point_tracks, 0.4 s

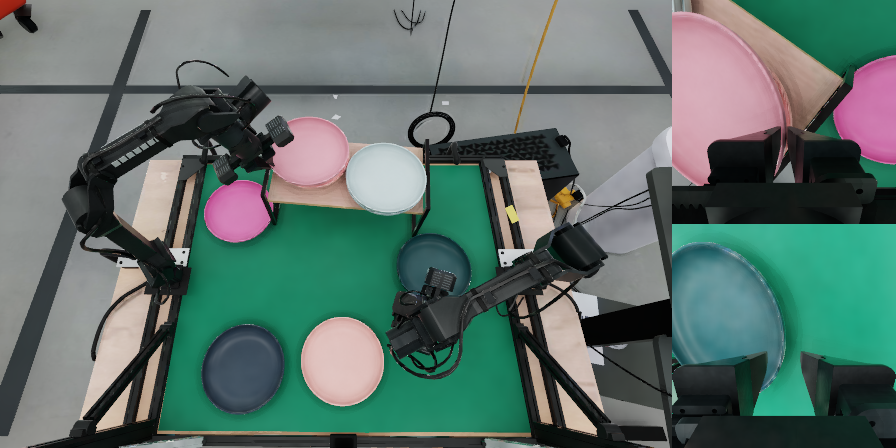R 221 197 830, 12 5 99, -30 95 -1, 29. L -154 -139 797, 34 23 91, -83 52 17, 5. Camera 906, -1 -41 -91
0: (435.0, 315.5, 0.711)
1: (429.9, 295.4, 0.830)
2: (424.0, 314.5, 0.830)
10: (239.5, 141.2, 0.688)
11: (265.8, 167.5, 0.800)
12: (274.4, 161.6, 0.795)

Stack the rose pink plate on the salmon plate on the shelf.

0: (435.1, 315.5, 0.711)
1: (430.0, 295.2, 0.830)
2: (424.0, 314.8, 0.830)
10: (243.9, 142.8, 0.700)
11: (269.4, 165.8, 0.813)
12: (275.6, 160.2, 0.810)
